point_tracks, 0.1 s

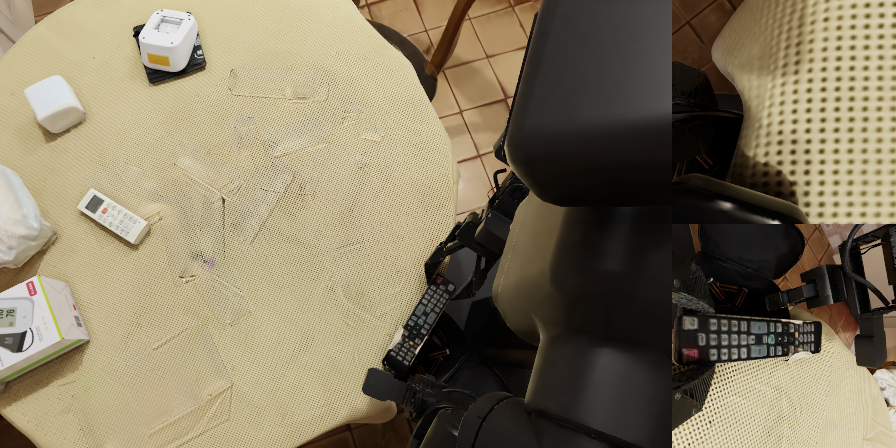R 206 129 934, -43 78 47, -83 -54 13, 48. L 154 354 1011, -8 22 97, 35 -91 23, 4. Camera 955, 0 -24 -97
0: (475.3, 243.7, 0.878)
1: (456.0, 299.8, 0.930)
2: (425.9, 280.4, 0.939)
10: (423.0, 398.7, 0.894)
11: (410.4, 385.0, 1.014)
12: (406.9, 396.3, 1.009)

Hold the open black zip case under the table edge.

0: (473.5, 241.3, 0.879)
1: (444.8, 291.2, 0.934)
2: (433.9, 284.1, 0.937)
10: (425.1, 399.9, 0.894)
11: (411.9, 387.1, 1.013)
12: (409.0, 396.4, 1.008)
